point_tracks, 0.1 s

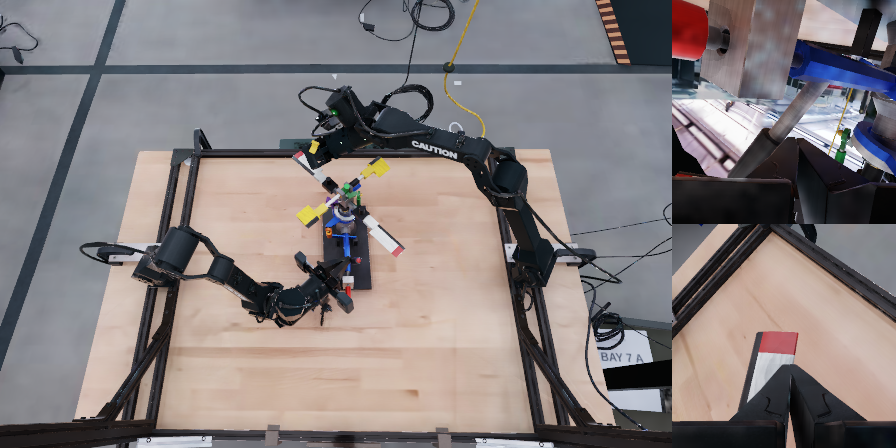R -60 -169 1000, -72 16 67, 56 -44 70, 0. L 24 88 967, 73 -61 33, -68 -57 46, 0. Camera 1023, -2 -40 -92
0: (347.8, 139.9, 0.920)
1: (308.9, 156.0, 0.993)
2: (313.8, 153.4, 1.007)
10: (308.3, 294.7, 0.928)
11: (343.4, 258.5, 0.972)
12: (349.3, 263.7, 0.963)

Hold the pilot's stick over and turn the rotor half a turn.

0: (345.7, 140.8, 0.918)
1: (306.9, 156.7, 0.992)
2: (311.9, 154.1, 1.006)
10: (308.2, 295.0, 0.928)
11: (343.9, 259.1, 0.970)
12: (349.7, 264.4, 0.961)
